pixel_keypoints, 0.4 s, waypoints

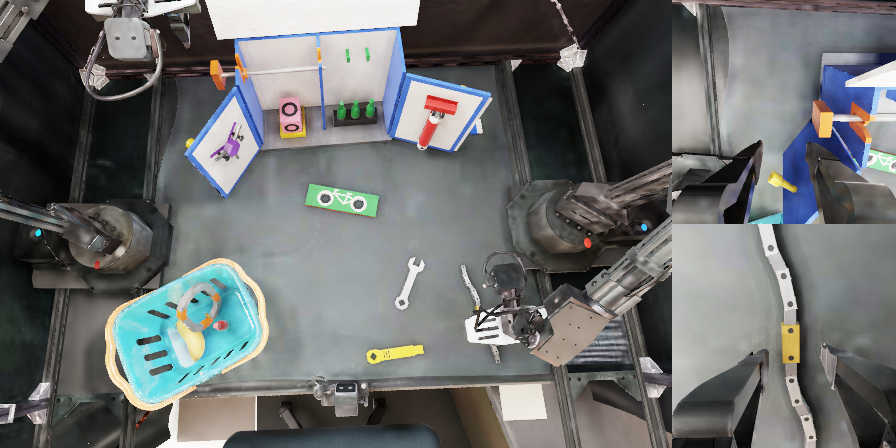R 304 186 765, -3 2 100, 99 -14 3, 34. L -268 -299 619, 1 25 97, 100 -9 1, 32. Camera 814, -1 -25 -97

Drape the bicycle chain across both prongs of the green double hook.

R673655517630636514658630514 L301140500356228500321232500
